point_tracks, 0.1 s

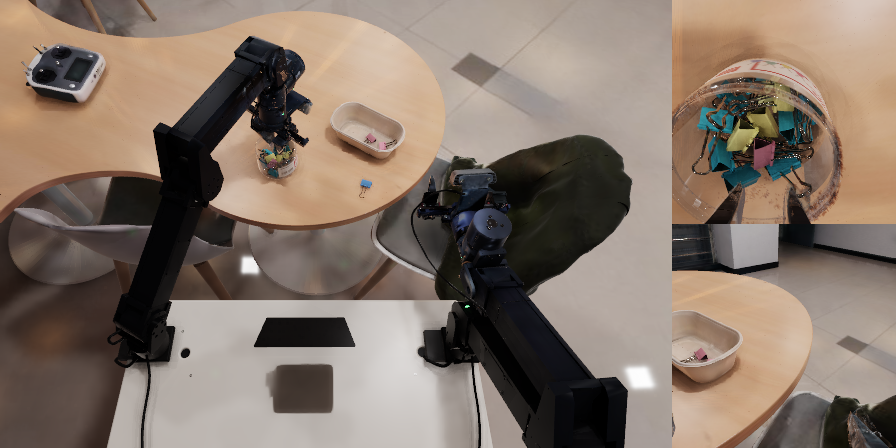R 239 -85 824, -5 -79 61, 100 -2 5, 87. L -141 -181 948, -7 47 88, 80 55 -23, 21. Camera 826, 3 -49 -87
0: (469.2, 229.3, 0.750)
1: (428.5, 182.3, 0.821)
2: (480.7, 181.4, 0.826)
10: (271.9, 109.0, 0.842)
11: (282.3, 150.6, 0.943)
12: (268.6, 141.5, 0.953)

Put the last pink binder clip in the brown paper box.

0: (469.2, 229.2, 0.750)
1: (428.3, 182.2, 0.821)
2: (481.0, 181.3, 0.826)
10: (271.1, 115.0, 0.858)
11: (281.7, 154.9, 0.960)
12: (268.1, 145.8, 0.969)
